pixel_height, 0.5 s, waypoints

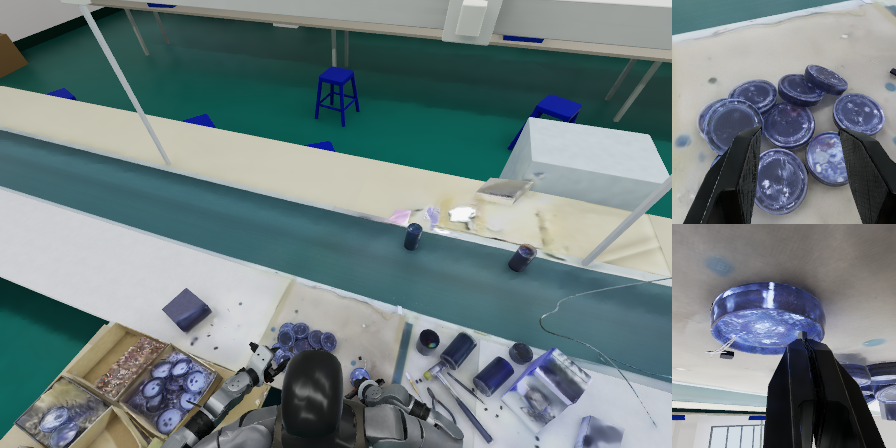R 38 1075 257, -33 82 47, -82 0 -57, 0. L -186 966 308, 57 48 66, 76 -1 -65, 43. Camera 1101, -2 76 65, 100 3 0

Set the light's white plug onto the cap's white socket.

R357383028500499499515 L283354135500500500501
